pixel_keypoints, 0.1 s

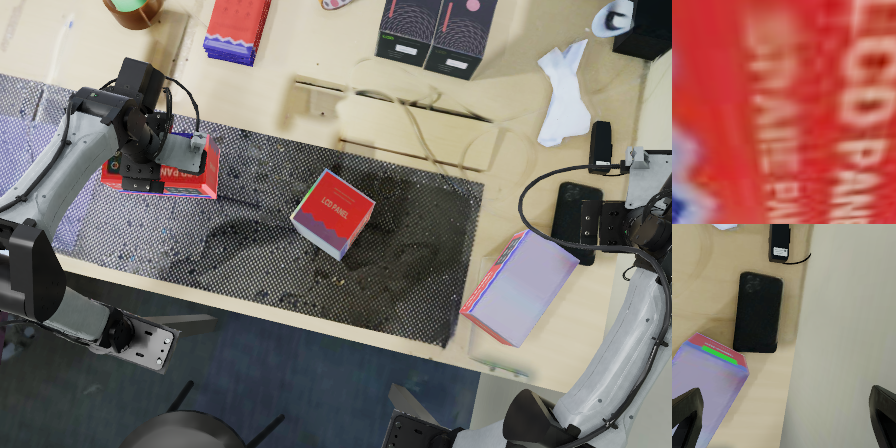R 418 -3 784, 31 -11 95, 95 3 -30, 98. L -316 -111 991, -2 16 99, -9 98 -16, 90. Camera 1035, 0 -15 -99

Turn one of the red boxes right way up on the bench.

R813512500748495500841498500 L299371487319444489326363487
